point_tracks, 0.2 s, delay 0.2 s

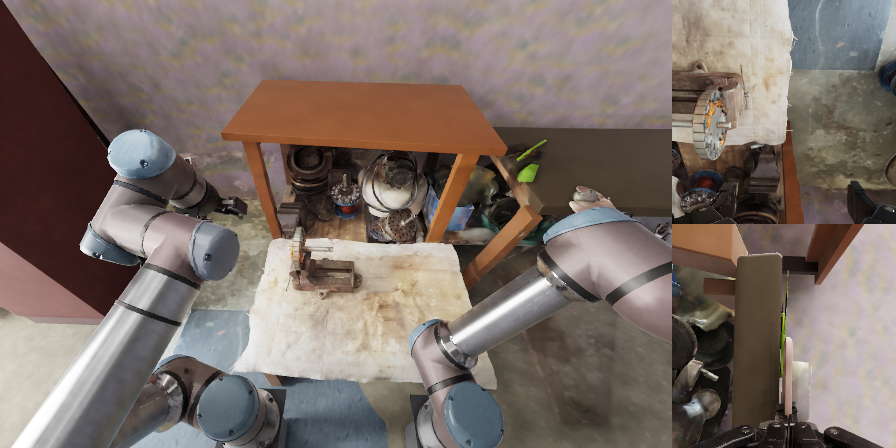R 845 -40 864, 4 -73 68, -1 -68 -73, 3. L -289 -22 687, 0 26 97, -100 -1 1, 87. Camera 895, -1 -70 -71
0: (622.5, 240.1, 0.782)
1: (594.5, 214.1, 0.872)
2: (599.4, 209.0, 0.856)
10: (201.0, 199.1, 0.571)
11: (203.1, 215.2, 0.687)
12: (244.7, 215.6, 0.687)

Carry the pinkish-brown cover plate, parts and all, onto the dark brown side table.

0: (622.5, 240.5, 0.783)
1: (594.5, 214.3, 0.873)
2: (599.3, 209.5, 0.857)
